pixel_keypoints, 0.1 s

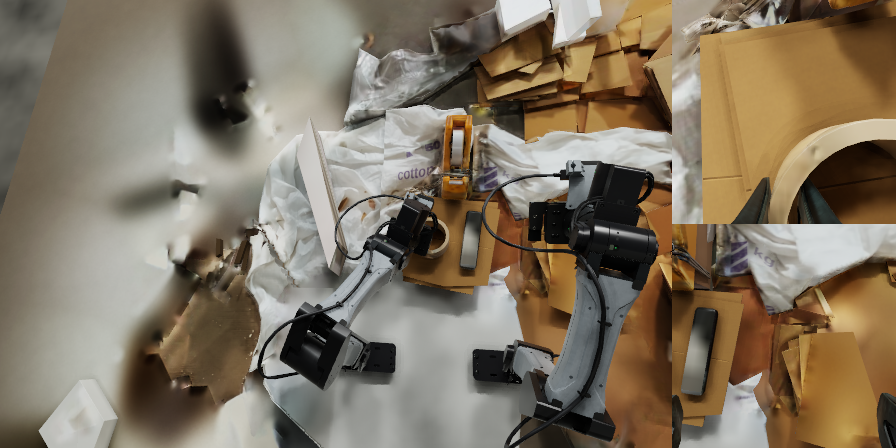R 411 -15 756, 23 -18 96, 97 0 -23, 98. L 200 12 1050, 38 -20 90, 90 30 -32, 15. Camera 1122, -23 -30 -93

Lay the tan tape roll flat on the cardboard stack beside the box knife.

R751507500692488500764487500 L569524509584510511576506507
